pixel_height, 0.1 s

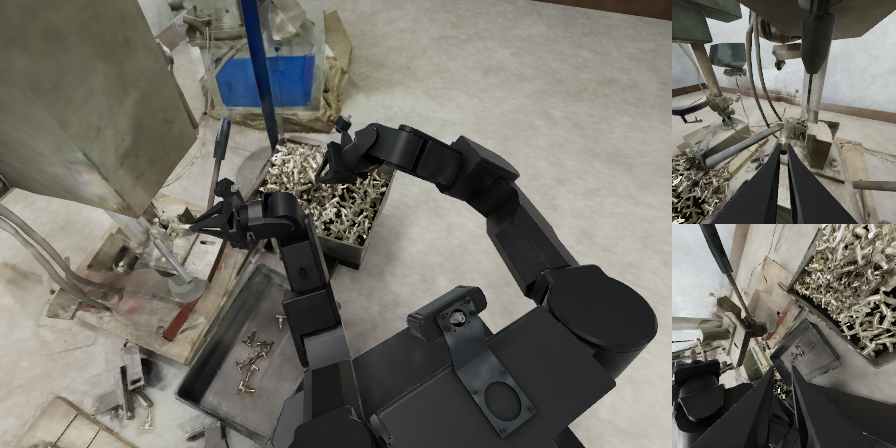R -31 579 516, -69 72 9, 71 64 30, 19. L -270 550 366, -99 9 -13, -13 3 99, 8. Camera 1146, 0 83 56, 100 0 0

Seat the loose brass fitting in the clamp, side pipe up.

R322178567500500500501 L192227595499499501492
